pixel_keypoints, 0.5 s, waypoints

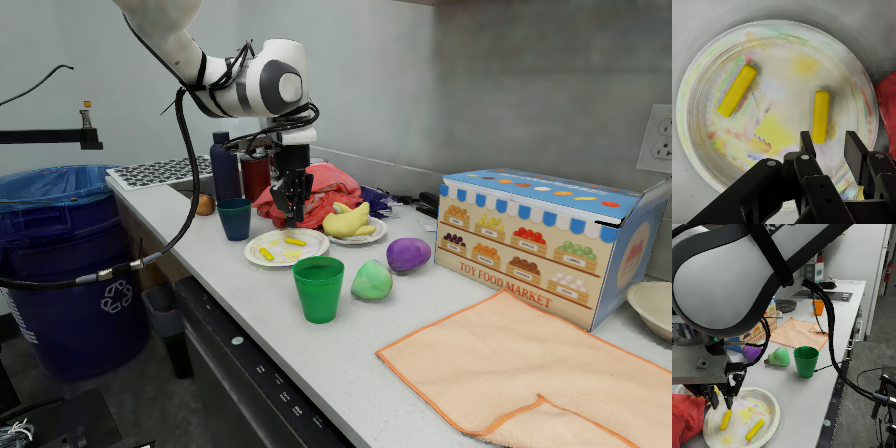R -88 -11 809, 2 93 36, 43 -33 84, 29. Camera 351, -2 -93 -37

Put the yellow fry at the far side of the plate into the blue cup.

R454444520453527524463517516
